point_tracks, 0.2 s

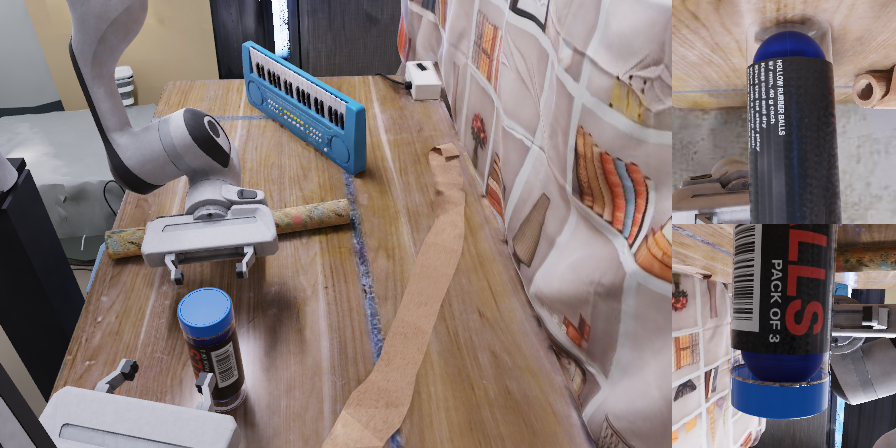R -186 167 617, 21 -69 69, -98 -11 18, 78. L -182 71 817, 11 71 -69, 99 -10 6, 78. Camera 707, 0 -76 -64
0: (113.0, 489.3, 0.534)
1: (207.6, 384.6, 0.608)
2: (124.8, 370.3, 0.626)
10: (213.1, 215.2, 0.901)
11: (243.9, 269.9, 0.820)
12: (175.7, 277.2, 0.815)

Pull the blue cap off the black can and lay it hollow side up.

0: (120.2, 495.3, 0.536)
1: (214.3, 389.7, 0.607)
2: (130.9, 372.8, 0.624)
10: (216.1, 222.2, 0.900)
11: (250.0, 277.3, 0.822)
12: (181.1, 284.2, 0.811)
